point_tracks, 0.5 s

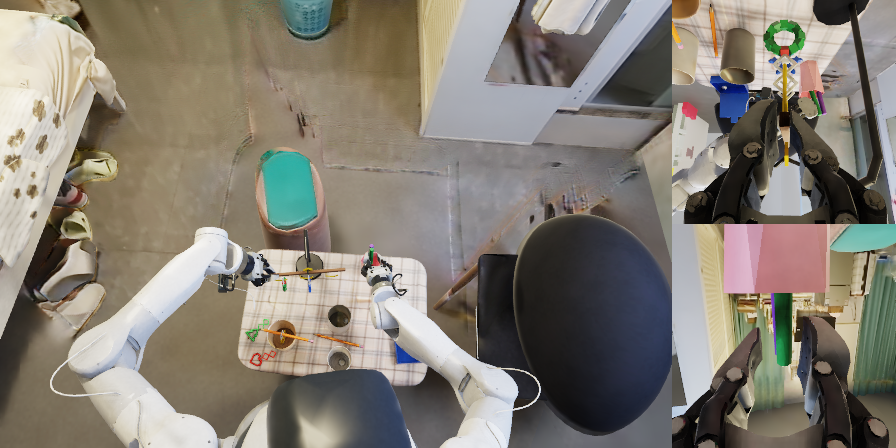R 118 107 1387, -13 -57 81, -99 13 -8, 28. L -184 146 1238, 49 33 81, -8 -90 42, 8. Camera 1433, 2 -42 -91
0: (381.1, 282.7, 1.290)
1: (380.3, 256.2, 1.389)
2: (365.5, 258.2, 1.385)
10: (244.5, 264.4, 1.141)
11: (271.9, 270.6, 1.244)
12: (272.0, 279.7, 1.232)

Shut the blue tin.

0: (382.0, 285.1, 1.281)
1: (381.4, 258.2, 1.380)
2: (365.5, 260.4, 1.376)
10: (244.4, 264.3, 1.141)
11: (271.8, 271.8, 1.242)
12: (272.0, 278.4, 1.234)
